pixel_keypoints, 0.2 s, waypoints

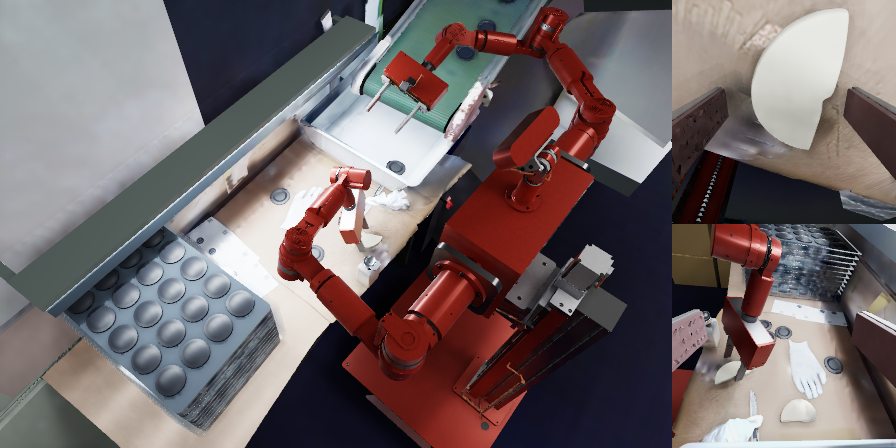R 129 -285 1275, -65 76 1, -74 -64 22, 94. L 85 41 1456, 27 55 79, 14 -84 53, 75. Camera 1281, 0 -53 -85

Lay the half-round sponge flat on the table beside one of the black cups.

R576292500 L518488502529504500526539503
